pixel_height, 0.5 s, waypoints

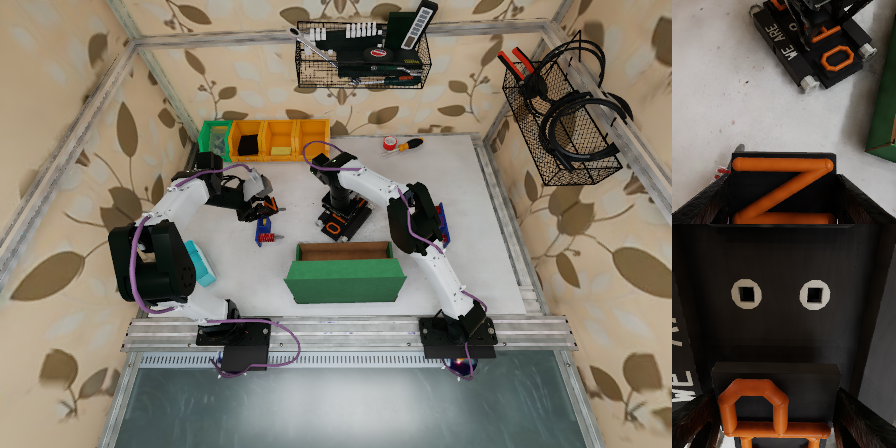R -12 798 474, 0 100 1, 81 1 -59, 53. L -225 688 449, 65 71 25, 35 0 -94, 53. Camera 840, -3 87 49, 100 4 0

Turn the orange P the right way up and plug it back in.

R341218024499500500493 L268205152500500500493
